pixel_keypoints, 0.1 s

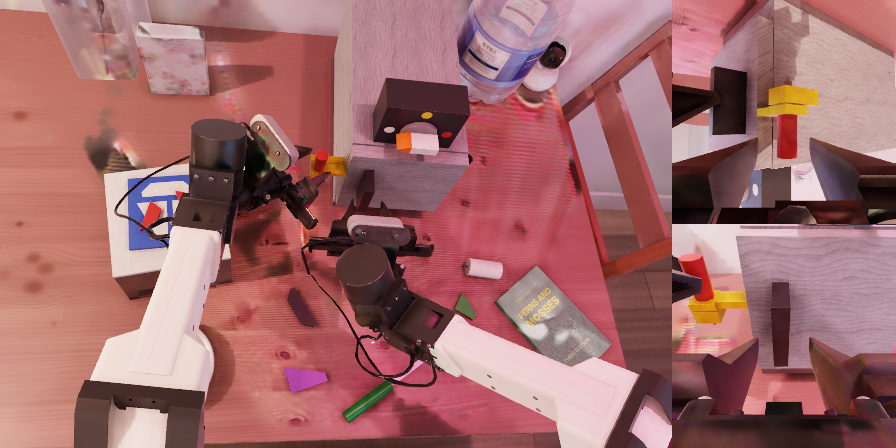R 46 -23 799, -3 -72 69, 99 7 12, 42. L -31 -83 766, 65 -29 70, -60 -77 24, 42. Camera 847, 15 -39 -91

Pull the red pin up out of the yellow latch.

R535560512509465511548468510 L422438516472385514497430516
